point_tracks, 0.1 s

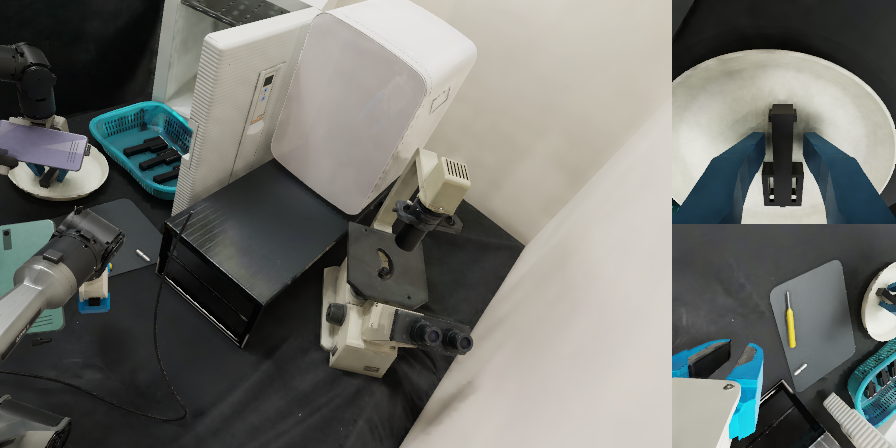R -419 124 850, -42 35 84, -15 -94 32, 22. L -626 -112 1072, -34 57 75, -94 -27 -22, 30. Camera 879, 35 -66 -67
0: (95.5, 276.9, 0.749)
1: (95.0, 307.1, 0.843)
2: (95.2, 283.3, 0.856)
10: (44.6, 134.3, 0.982)
11: (38.4, 169.5, 1.067)
12: (62.8, 176.3, 1.078)

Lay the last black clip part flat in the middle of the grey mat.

0: (95.6, 276.9, 0.749)
1: (95.0, 307.2, 0.843)
2: (95.2, 283.2, 0.856)
10: (44.7, 134.0, 0.982)
11: (39.8, 169.5, 1.068)
12: (61.8, 175.6, 1.077)
